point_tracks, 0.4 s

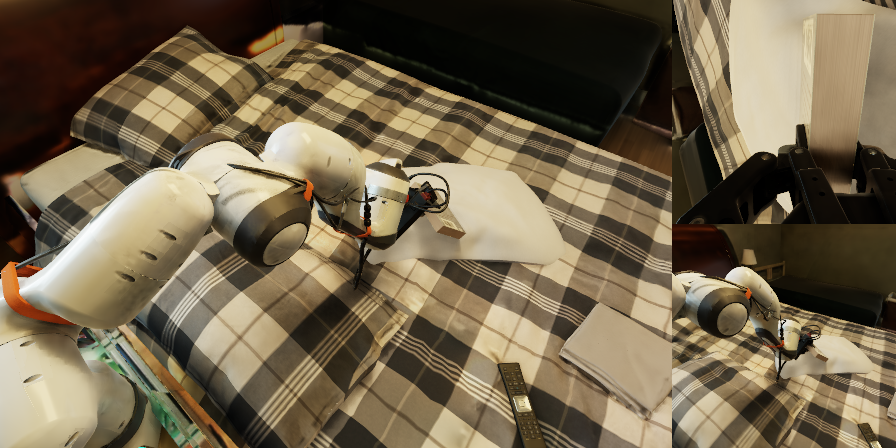R 264 -41 1089, 78 19 60, -55 66 51, 28. Camera 1230, 0 -64 -77
0: (402.5, 199.2, 1.018)
1: (438.1, 203.0, 1.077)
2: (426.4, 214.8, 1.102)

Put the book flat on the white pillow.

0: (412.9, 201.7, 1.044)
1: (447.0, 206.0, 1.102)
2: (442.5, 211.0, 1.113)
